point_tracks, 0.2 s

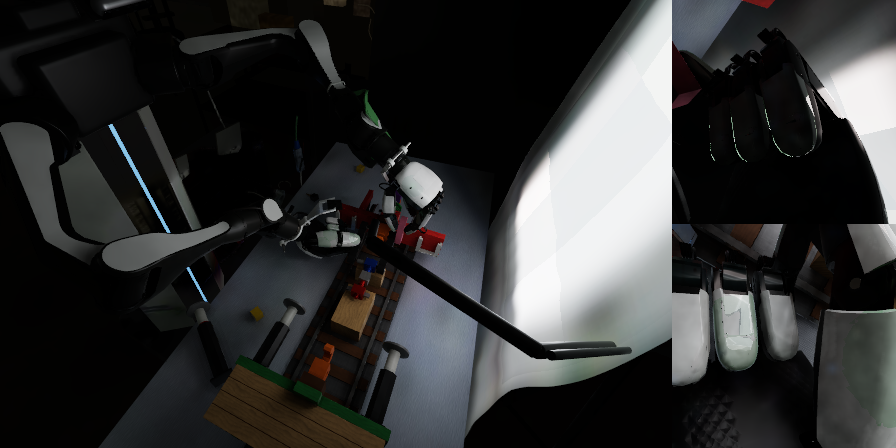R 50 45 763, 84 47 -27, -16 -27 -95, 14, tips 39 88 66, 40 49 70, 23 74 8, 39 72 -5, 53 72 -17. L 151 11 719, -28 95 15, 90 31 -30, 12, tips 29 -93 71, 31 -53 71, 20 -74 9, 32 -73 -5, 47 -73 -20. Camera 679, 0 -68 -73
0: (316.1, 219.5, 0.796)
1: (357.1, 243.8, 0.779)
2: (355.7, 240.9, 0.747)
3: (0.039, 0.088, 0.066)
4: (0.040, 0.049, 0.070)
5: (0.023, 0.074, 0.008)
6: (0.039, 0.072, -0.005)
7: (0.053, 0.072, -0.017)
10: (417.9, 178.1, 0.700)
11: (408.1, 231.0, 0.714)
12: (394.7, 226.6, 0.724)
13: (0.029, -0.093, 0.071)
14: (0.031, -0.053, 0.071)
15: (0.020, -0.074, 0.009)
16: (0.032, -0.073, -0.005)
17: (0.047, -0.073, -0.020)

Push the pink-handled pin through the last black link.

0: (316.9, 220.0, 0.796)
1: (357.7, 243.7, 0.774)
2: (357.0, 242.0, 0.755)
4: (0.040, 0.048, 0.070)
10: (417.9, 178.1, 0.700)
11: (405.6, 230.1, 0.716)
12: (397.2, 227.3, 0.722)
